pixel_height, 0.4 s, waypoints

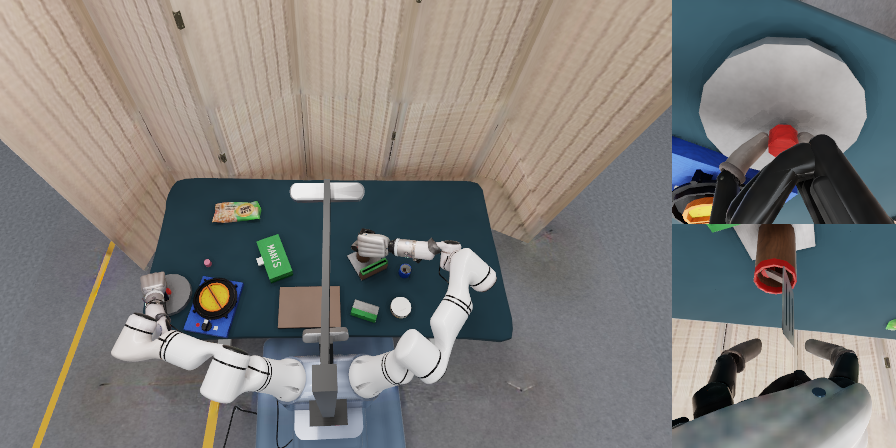R 121 1201 614, -15 70 70, -98 1 -22, 44, tips 13 90 128, 5 129 152, -8 78 94, -25 81 77, -43 76 77. L -616 1354 474, 27 96 11, -39 0 92, 25, tips 19 95 118, 44 116 141, 34 76 79, 51 74 70, 61 80 51. Camera 1396, 1 87 49, 100 -1 0

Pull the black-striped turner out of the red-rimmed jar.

R366241195500500500497 L166292043500500499519t502498504i500508502
